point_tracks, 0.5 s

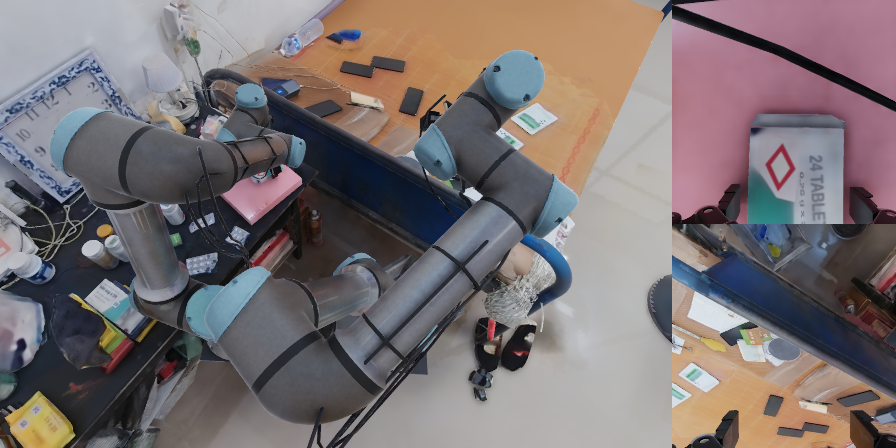R 249 -203 809, 1 -2 100, -100 -3 1, 88. L -228 -185 1224, -2 47 88, -63 -69 35, 88. Camera 1042, 2 -47 -88
0: (468.6, 116.5, 0.689)
1: (474.4, 132.0, 0.808)
2: (425.0, 130.5, 0.809)
10: (261.5, 144.2, 1.118)
11: (258.2, 157.8, 1.243)
12: (276.5, 178.6, 1.205)

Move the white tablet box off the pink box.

10: (261.4, 143.5, 1.116)
11: (263.0, 162.8, 1.230)
12: (271.4, 172.2, 1.213)
